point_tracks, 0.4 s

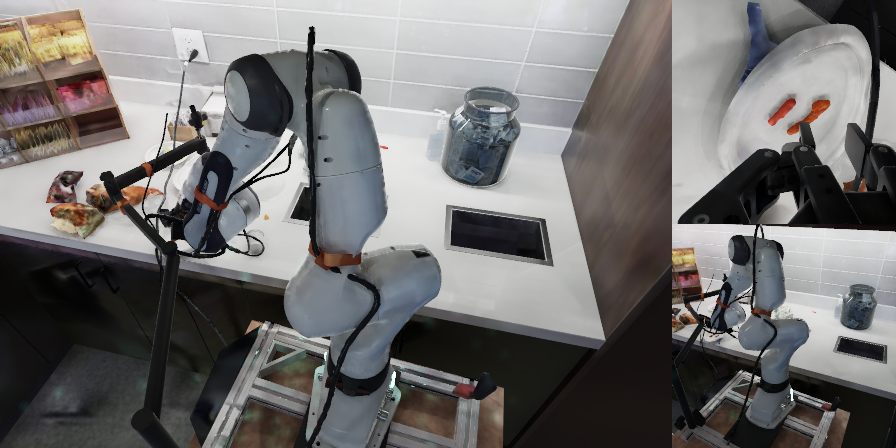R -426 14 1151, -52 42 75, -84 -6 -55, 30. Camera 877, 0 -71 -71
0: (190.9, 209.5, 1.062)
1: (188.7, 229.5, 1.165)
2: (169.8, 228.6, 1.138)

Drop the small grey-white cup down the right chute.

0: (213.7, 200.7, 1.037)
1: (218.9, 226.5, 1.141)
2: (199.8, 226.0, 1.123)
